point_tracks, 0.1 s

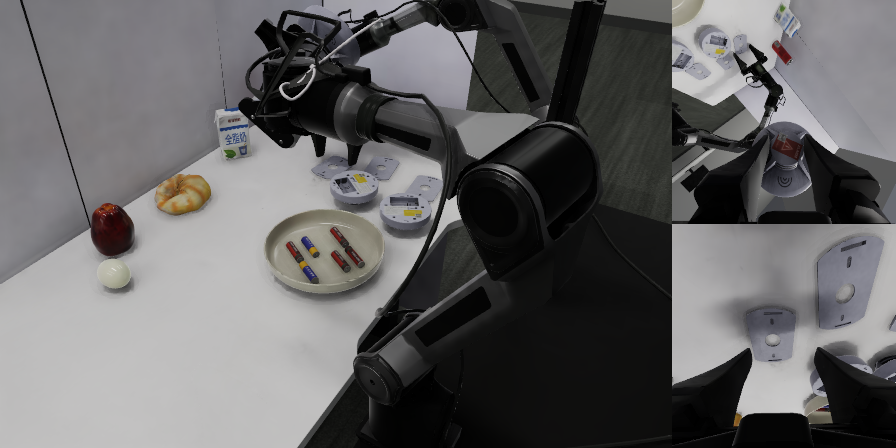R 1 -147 1208, -5 90 43, 79 30 -54, 77. L -31 -218 744, 5 -43 90, -75 -61 -25, 41. Camera 651, -1 -80 -60
0: (339.4, 99.1, 1.156)
1: (319.0, 149.9, 1.234)
2: (355.0, 160.4, 1.181)
10: (302.7, 75.9, 0.636)
11: (294.3, 42.0, 0.736)
12: (329.7, 74.1, 0.752)

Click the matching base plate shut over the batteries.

0: (335.0, 100.7, 1.146)
1: (317.0, 145.6, 1.242)
2: (352.2, 160.2, 1.192)
10: (302.4, 75.9, 0.636)
11: (300.6, 47.8, 0.739)
12: (323.6, 68.6, 0.749)
